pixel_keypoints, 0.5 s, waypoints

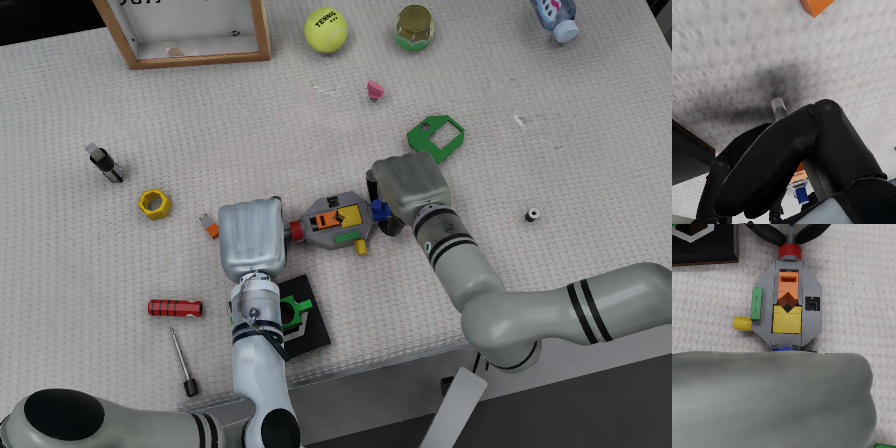R 62 -17 805, -48 41 77, -29 -91 31, 28, tips -16 97 109, -32 122 134, -29 87 77, -41 86 60, -60 81 54. L -79 15 794, 43 1 90, -10 -99 6, 13, tips 15 97 106, 40 109 135, 36 84 80, 49 85 63, 64 81 53. Camera 770, 0 -32 -95

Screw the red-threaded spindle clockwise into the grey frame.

R594422500545492505541473495t500500500i500499500 L394516500445496500447535500t500500500l500500500
